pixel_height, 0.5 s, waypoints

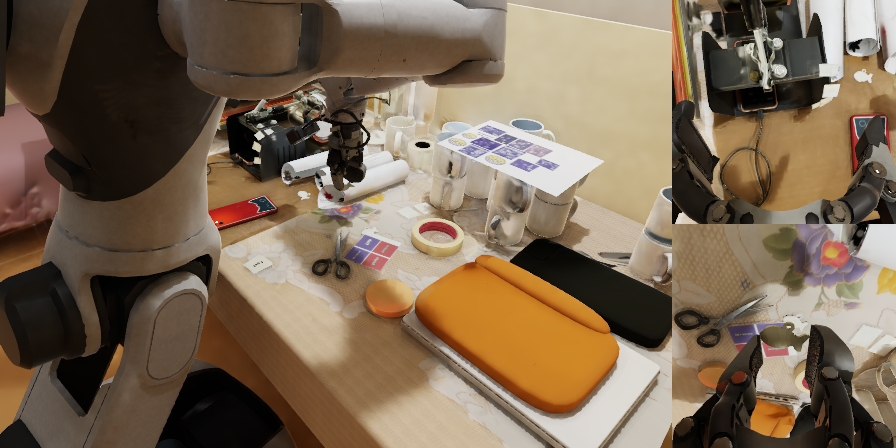R 23 506 900, -1 100 0, 60 0 80, 37. L -251 405 1131, 66 65 38, 50 -1 -86, 120. Camera 617, 0 56 83, 100 -1 0

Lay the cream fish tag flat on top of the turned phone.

R311181107500500499495 L225085229505498488501
